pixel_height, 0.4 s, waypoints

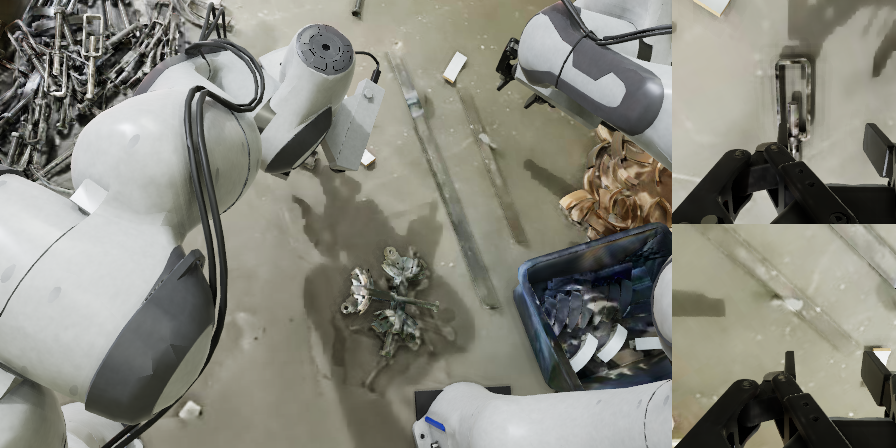R 486 901 448, -4 100 -1, -87 -3 50, 51. L 118 988 348, 0 100 -2, -33 -2 -94, 58. Camera 1046, 19 96 22, 98 -20 0

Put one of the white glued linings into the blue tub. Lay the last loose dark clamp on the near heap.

R475044077501500495501 L291149055502498500499
